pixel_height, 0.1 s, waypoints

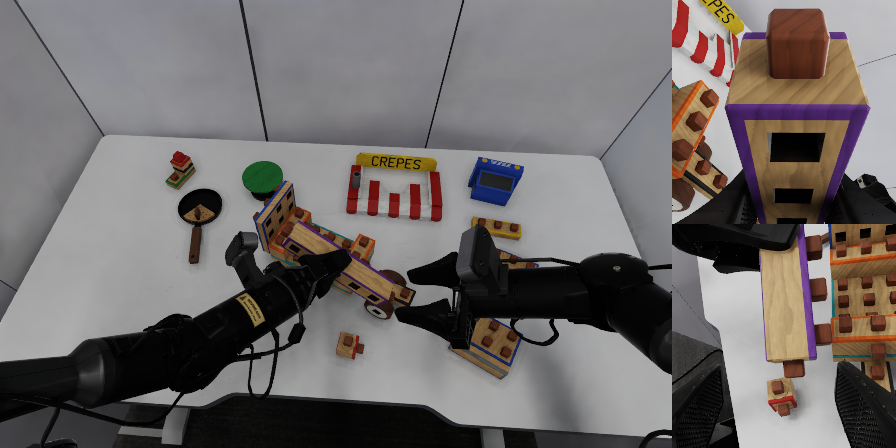R 100 490 220, -85 49 20, 34 22 91, 59. L -2 482 263, 71 28 64, 44 -89 -10, 31. Camera 695, 0 83 56, 100 0 0

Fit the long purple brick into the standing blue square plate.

R411295202498500500501 L340276197480498487469
